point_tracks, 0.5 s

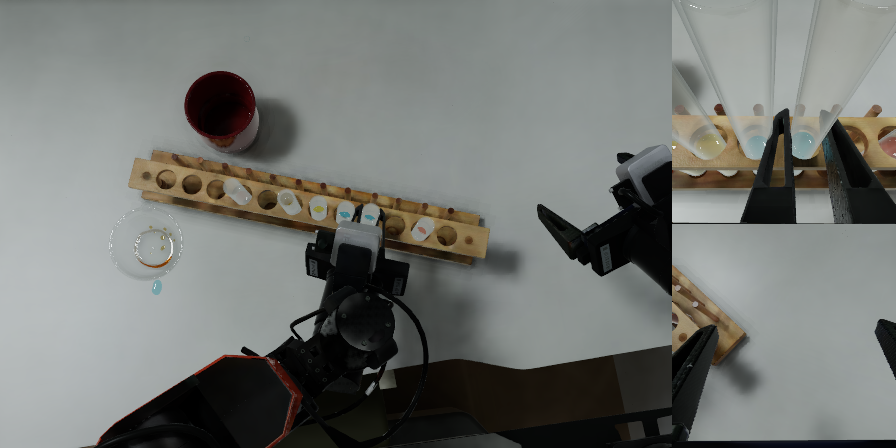R 255 -37 784, -42 -54 73, 85 -52 10, 94. L 37 -7 847, 22 -85 49, 98 20 -9, 17. Camera 935, 0 -17 -99
0: (674.0, 254.9, 0.697)
1: (540.7, 216.7, 0.778)
2: (632.5, 158.5, 0.790)
10: (346.3, 317.0, 0.788)
11: (385.9, 221.2, 0.845)
12: (352.8, 214.6, 0.848)

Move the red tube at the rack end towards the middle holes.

0: (674.1, 255.0, 0.697)
1: (540.5, 216.9, 0.778)
2: (632.8, 158.2, 0.789)
10: (337.8, 326.2, 0.784)
11: (391.0, 233.3, 0.839)
12: (344.9, 221.1, 0.844)
